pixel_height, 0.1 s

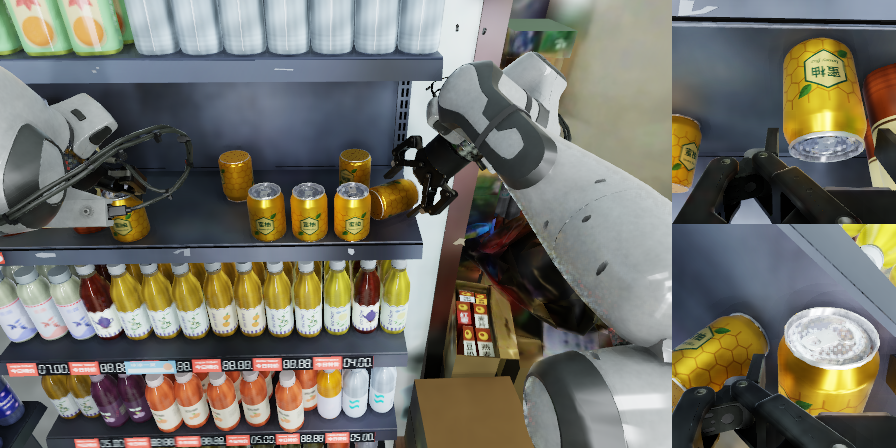R 124 442 732, -56 80 23, 44 52 -73, 88. L -380 383 639, -2 77 64, -100 0 -3, 75. Camera 474, 0 57 82, 100 0 0

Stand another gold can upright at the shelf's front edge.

R398197030501499499501 L110195104498500500501
